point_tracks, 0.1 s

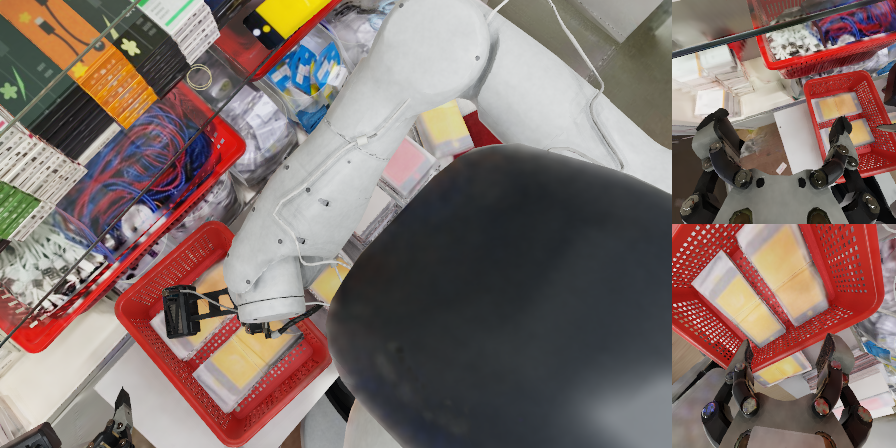R -133 110 988, -24 22 95, -17 -97 18, 92. L -332 248 844, -42 -59 69, 86 -51 9, 120. Camera 1100, 0 -19 -98
0: (257.3, 287.6, 0.874)
1: (252.9, 334.9, 0.978)
2: (242.0, 261.1, 0.998)
10: (92.5, 500.1, 0.761)
11: (125.3, 388.7, 0.850)
12: (27.7, 447.2, 0.838)

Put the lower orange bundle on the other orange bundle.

0: (277.0, 290.4, 0.874)
1: (264.6, 336.2, 0.977)
2: (264.5, 260.9, 0.999)
